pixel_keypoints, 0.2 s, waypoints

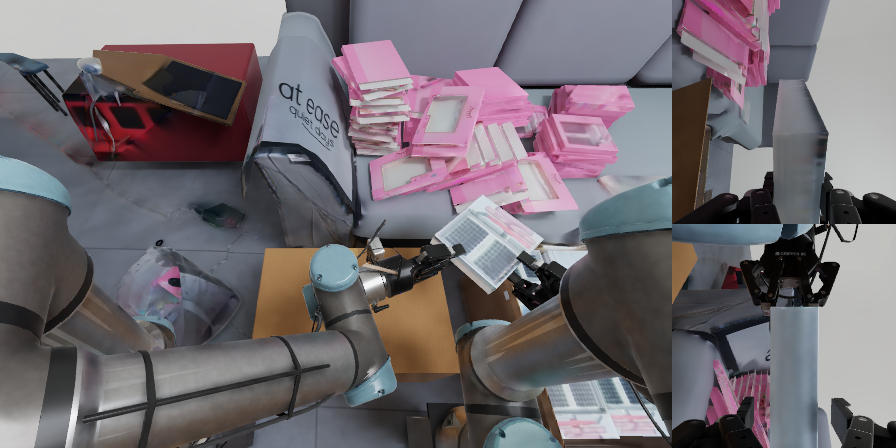R 364 82 600, -64 -65 42, -1 -53 -85, 66. L 250 65 613, 95 -28 17, -1 -53 -85, 37. Camera 778, -1 -53 -85

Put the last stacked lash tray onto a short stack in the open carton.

R730624502665568498684544507 L567572500620543526617549475
